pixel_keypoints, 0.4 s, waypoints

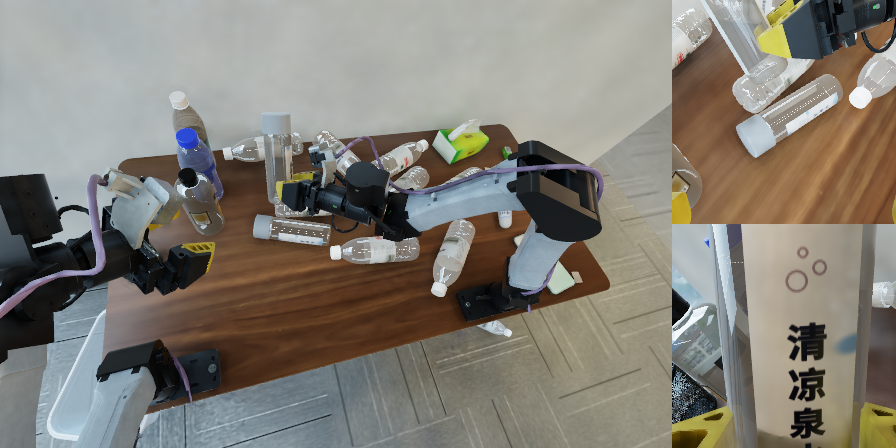R -101 -84 632, -91 -32 26, 38 -39 84, 42. L -213 10 441, 50 -26 83, 75 60 -28, 79. Camera 687, 13 -47 -87

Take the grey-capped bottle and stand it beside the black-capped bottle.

R493486503430484445436457431 L257555497377543498332480500
